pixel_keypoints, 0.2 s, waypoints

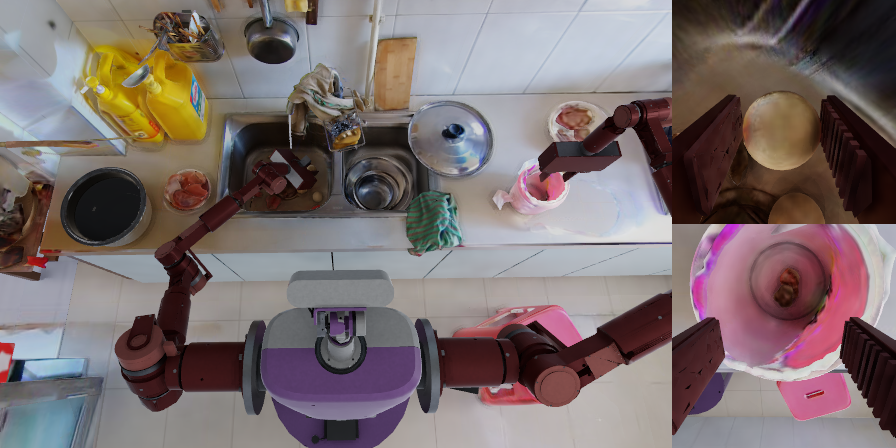R 621 -134 1130, 1 32 95, 100 -2 0, 58. L -93 -205 1483, 48 -12 87, 64 72 -25, 37. Camera 1221, -1 -32 -95

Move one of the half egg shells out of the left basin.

R741400503704431502729430502 L453423466476429470468416468
